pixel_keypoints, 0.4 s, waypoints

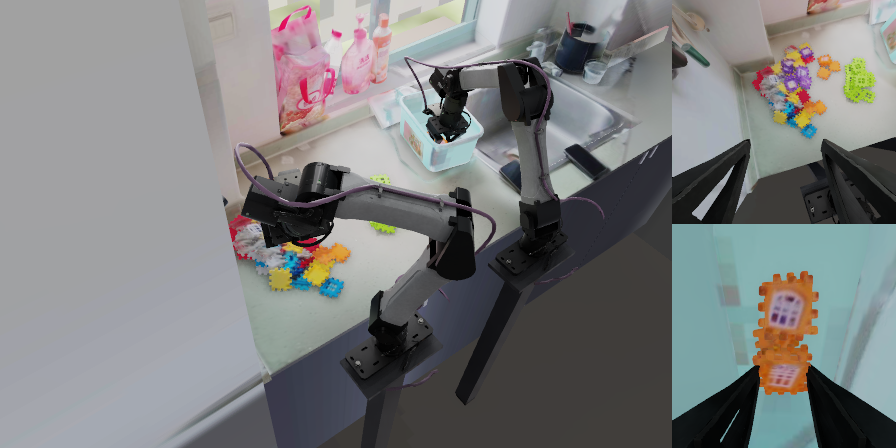R 314 -243 1590, -7 57 82, 91 -30 28, 47. L -87 2 1042, -20 7 98, 95 -23 21, 72. Camera 1093, 1 -65 -76

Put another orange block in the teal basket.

R614333500602379504608376496 L464494500477495499435510501
